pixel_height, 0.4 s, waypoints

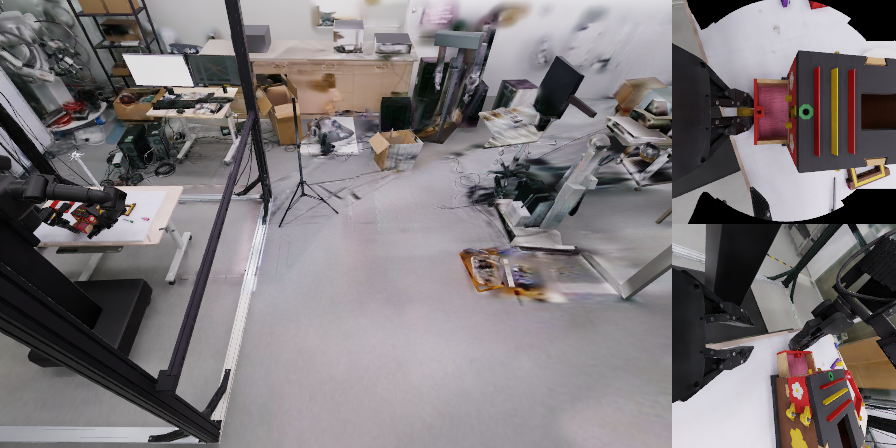R -1630 1660 1395, -76 64 -11, 15 34 93, 40. L -1775 1679 1444, 7 97 25, 96 0 -28, 16. Camera 1713, 0 74 67, 100 0 0

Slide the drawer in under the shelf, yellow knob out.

R093235053500500500501 L080229035500500500497
